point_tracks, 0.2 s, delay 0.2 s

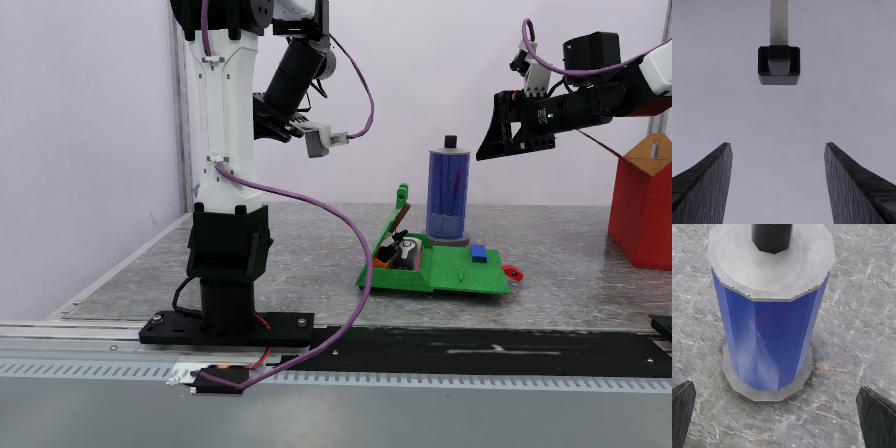R 281 -131 889, -58 3 81, 80 -16 58, 77. L -165 -138 850, -49 80 36, -25 26 -93, 43. Camera 300, 0 -96 -26
0: (560.2, 137.4, 0.792)
1: (478.4, 151.5, 0.862)
2: (512.4, 147.1, 0.917)
10: (269.0, 77.2, 0.807)
11: (229.1, 143.7, 0.820)
12: (245.4, 139.5, 0.879)

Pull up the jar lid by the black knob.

0: (534.0, 95.0, 0.784)
1: (469.2, 130.6, 0.875)
2: (500.4, 130.0, 0.904)
10: (268.9, 77.2, 0.807)
11: (229.0, 143.8, 0.820)
12: (245.4, 139.5, 0.880)
